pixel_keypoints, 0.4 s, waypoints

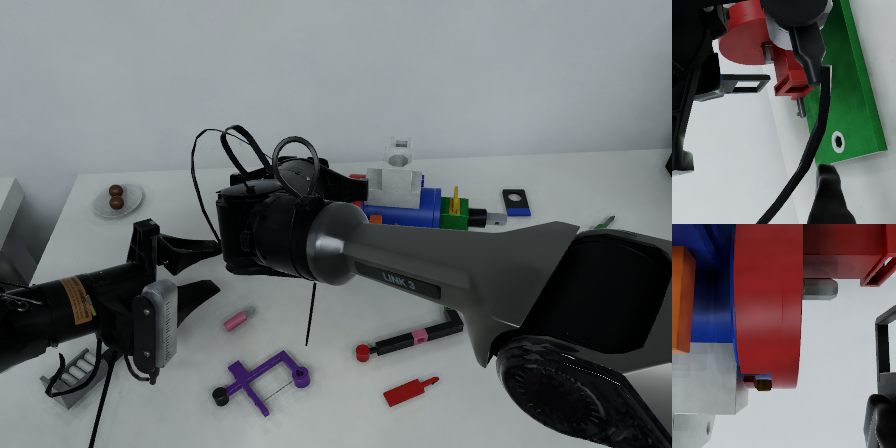R -28 -58 648, 16 -28 95, -99 -7 15, 4. L -140 50 616, 73 -21 65, -15 88 45, 43. Camera 547, -5 -69 -72

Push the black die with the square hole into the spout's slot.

R452469514485432512469430511 L266616500373605502376528498
